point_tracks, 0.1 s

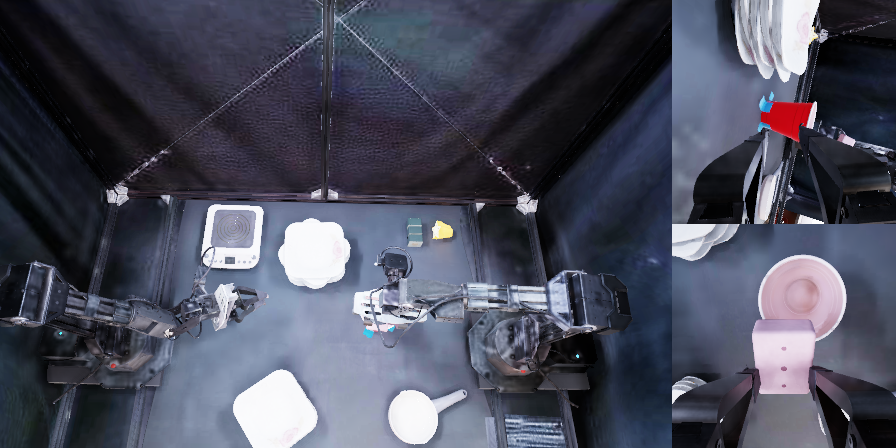R 95 210 1067, -14 38 92, 98 15 9, 35. L -177 177 1149, 82 -18 55, 34 -61 -71, 22. Camera 1243, 3 -43 -90
0: (392.9, 307.0, 0.958)
1: (367.0, 317.4, 1.065)
2: (391.4, 320.6, 1.070)
10: (213.2, 312.4, 1.084)
11: (263.7, 294.0, 1.134)
12: (259.6, 302.8, 1.164)

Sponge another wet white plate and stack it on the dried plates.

0: (392.9, 306.9, 0.958)
1: (374.8, 318.3, 1.067)
2: (383.6, 319.5, 1.068)
10: (221.7, 302.5, 1.093)
11: (270.1, 282.0, 1.147)
12: (266.1, 291.4, 1.176)
